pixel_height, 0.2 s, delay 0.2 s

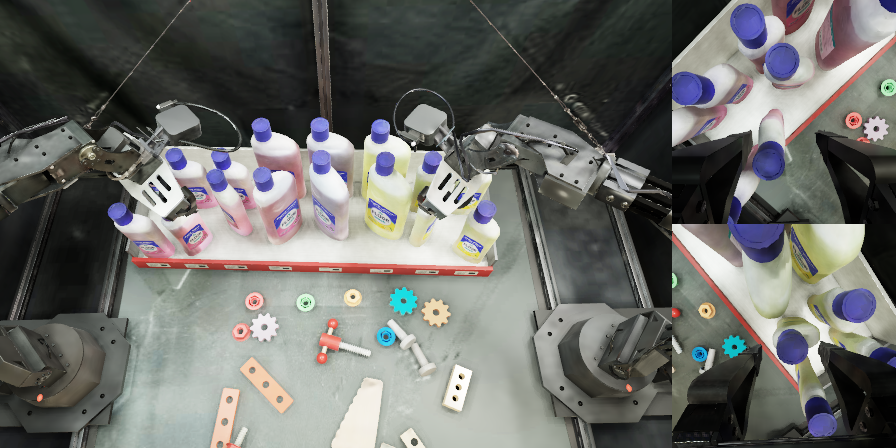R 151 668 380, -28 93 22, 61 0 79, 53. L -265 657 374, 24 94 22, 70 -1 -72, 53. Camera 875, -1 90 44, 100 2 0

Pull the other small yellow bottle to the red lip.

R434199192499499498501 L200183221501496500501
